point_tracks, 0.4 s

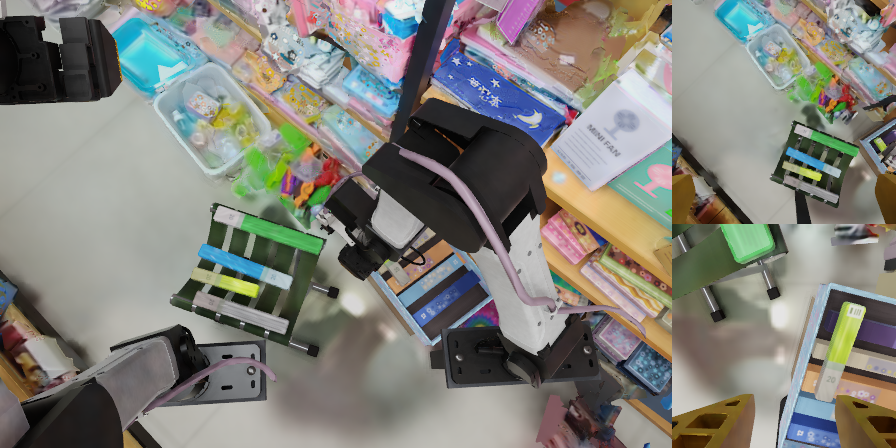R 48 51 879, -14 19 97, 64 -73 24, 39. L -266 -144 437, -4 -25 97, 100 -6 3, 93. Camera 704, 0 -28 -96
0: (377.6, 242.2, 0.762)
1: (352.3, 264.3, 0.872)
2: (372.7, 240.0, 0.886)
10: (-55.8, 53.7, 0.321)
11: (105.8, 62.4, 0.438)
12: (-21.3, 68.2, 0.435)

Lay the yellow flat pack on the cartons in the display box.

0: (334.2, 242.9, 0.738)
1: (312.3, 265.7, 0.847)
2: (331.7, 238.7, 0.862)
10: (-55.6, 53.8, 0.321)
11: (106.2, 62.4, 0.438)
12: (-21.7, 68.2, 0.435)
